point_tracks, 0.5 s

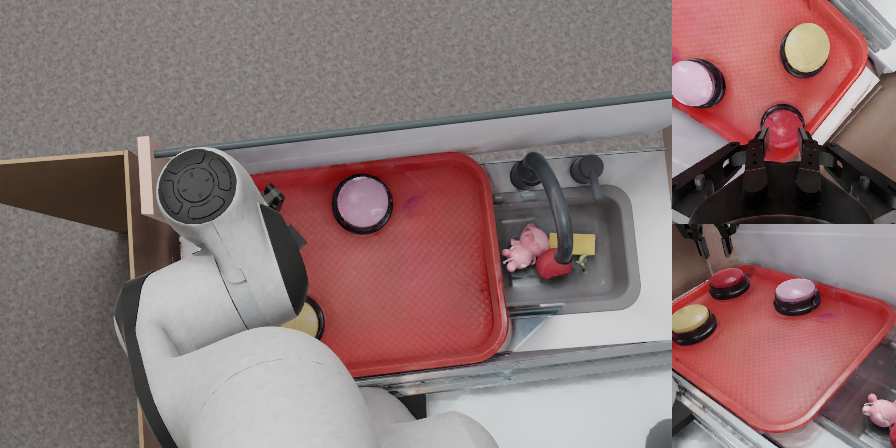R -117 16 949, 1 15 99, -73 68 -10, 37. Camera 1112, -1 -9 -100
0: (232.7, 222.3, 0.831)
1: (262.4, 221.5, 0.952)
2: (230.3, 251.0, 0.947)

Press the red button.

0: (247.7, 220.2, 0.766)
1: (289.4, 208.1, 0.891)
2: (225.6, 266.5, 0.877)
